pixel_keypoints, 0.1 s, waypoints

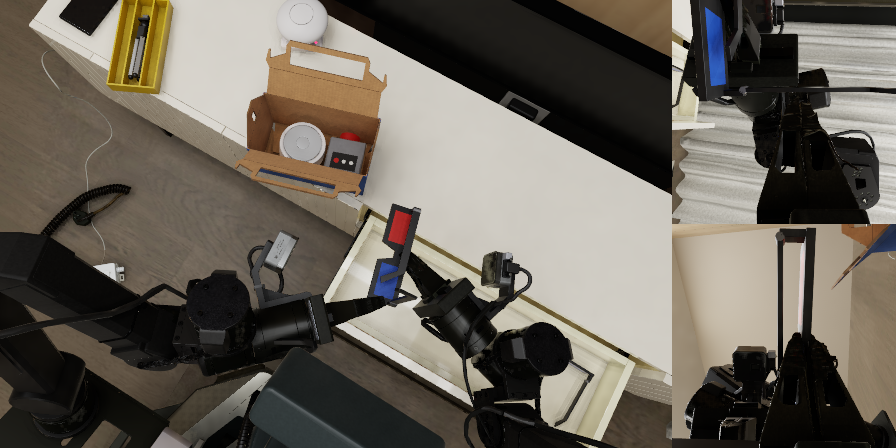R 87 42 632, -65 -76 9, -13 22 97, 5. L 47 92 560, 96 -21 21, 17 -20 -96, 0. Camera 869, 0 -18 -98

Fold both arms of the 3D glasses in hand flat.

R629656503569547508565551500 L456671496561634497555634497
